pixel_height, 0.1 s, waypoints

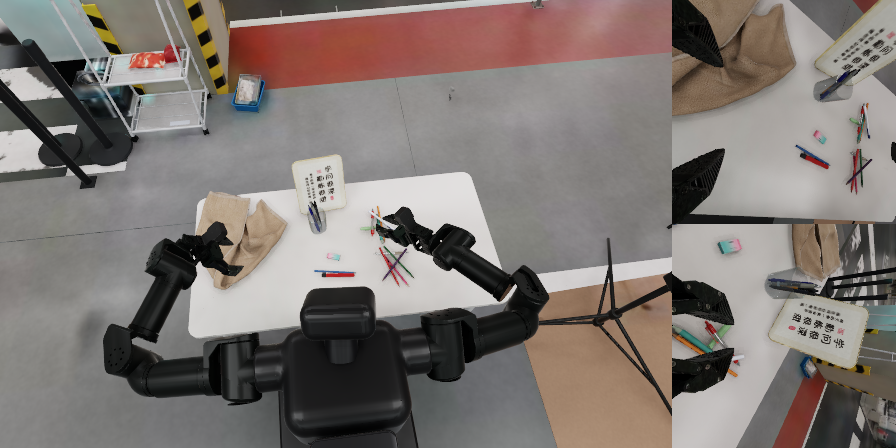R 139 1297 712, -54 57 62, 71 -9 70, 31. L -364 1269 566, 50 82 28, 47 0 -88, 95. Camera 1437, -2 88 48, 100 2 0

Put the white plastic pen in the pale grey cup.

R396223121490496488501 L241256169500500500500
